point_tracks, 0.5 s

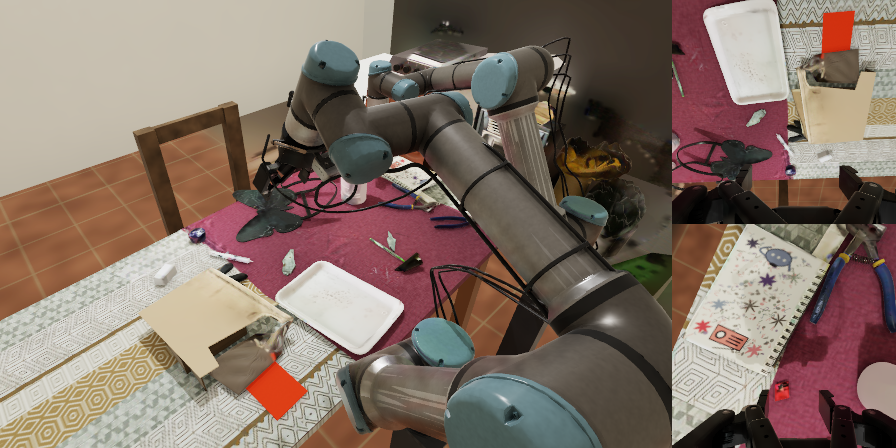R 145 -272 1541, 0 78 63, -36 58 -73, 54. L -103 -71 816, -33 48 81, -73 42 -54, 88. Camera 875, 0 -78 -63
0: (376.8, 121.2, 1.466)
1: (377.5, 146.8, 1.568)
2: (371.8, 155.8, 1.514)
10: (299.1, 149.9, 0.719)
11: (261.2, 198.6, 0.787)
12: (304.7, 178.4, 0.845)

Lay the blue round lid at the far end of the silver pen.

0: (369.1, 132.7, 1.519)
1: (369.6, 156.4, 1.623)
2: (365.0, 165.8, 1.568)
